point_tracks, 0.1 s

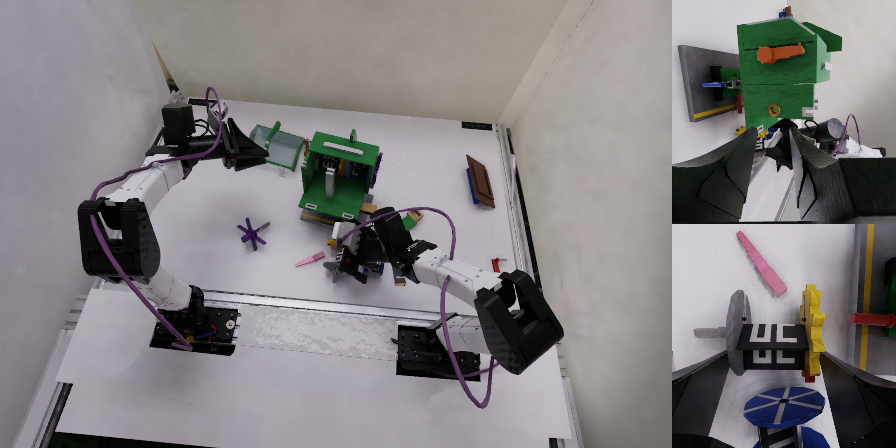R 32 88 933, -75 7 66, 23 -91 36, 85. L -185 -171 872, 87 -20 44, 37 -32 -87, 33. Camera 922, 2 -47 -88
0: (386.1, 256.3, 0.854)
1: (343.8, 275.8, 0.914)
2: (352.2, 238.8, 0.952)
10: (211.9, 161.0, 0.819)
11: (263.7, 149.6, 0.849)
12: (259.7, 160.2, 0.895)

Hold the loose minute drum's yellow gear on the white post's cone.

0: (386.6, 256.1, 0.852)
1: (344.1, 275.9, 0.912)
2: (352.6, 238.0, 0.950)
10: (212.0, 161.0, 0.818)
11: (263.7, 149.6, 0.848)
12: (259.7, 160.4, 0.895)
